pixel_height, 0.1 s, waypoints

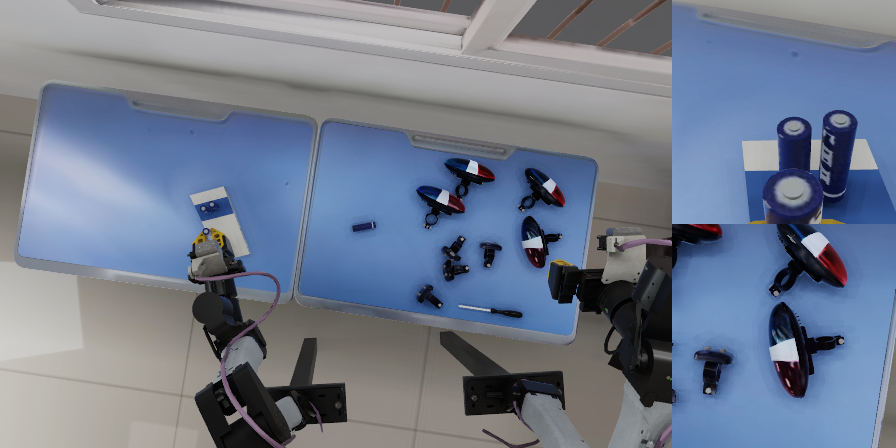R 411 912 -32, -1 87 48, 100 -1 4, 94. L -249 1144 20, -26 27 93, 96 0 27, 13. Camera 1217, 0 100 4, 100 0 0

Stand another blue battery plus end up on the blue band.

R592265305500500500501 L210231079503505502487
